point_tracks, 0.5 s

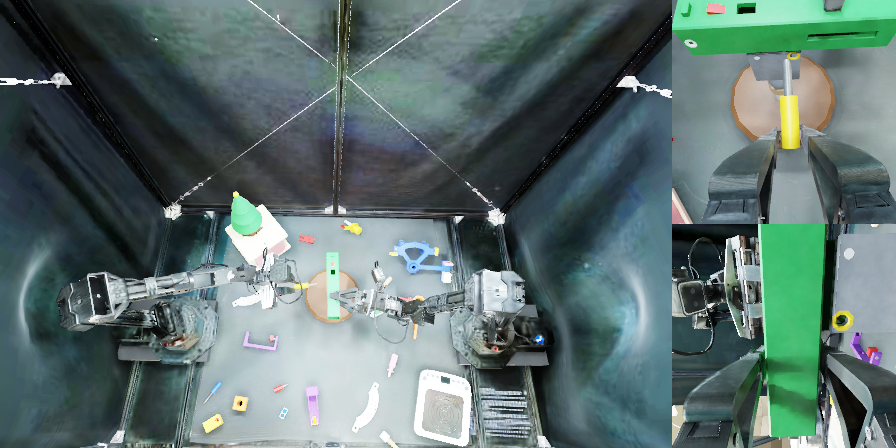R -7 210 1103, -98 -21 6, -3 42 91, 36. L -117 183 1122, 75 23 62, 5 91 -40, 13. Camera 1256, 2 -44 -90
0: (374.3, 305.7, 1.095)
1: (333.8, 294.1, 1.078)
2: (333.3, 299.0, 1.128)
10: (260.7, 280.5, 1.048)
11: (296.4, 291.8, 1.115)
12: (296.3, 280.8, 1.129)

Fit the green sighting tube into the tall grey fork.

0: (374.2, 305.6, 1.096)
1: (333.4, 295.7, 1.094)
2: (333.3, 297.4, 1.112)
10: (265.5, 281.2, 1.051)
11: (297.3, 293.3, 1.128)
12: (297.5, 286.7, 1.137)
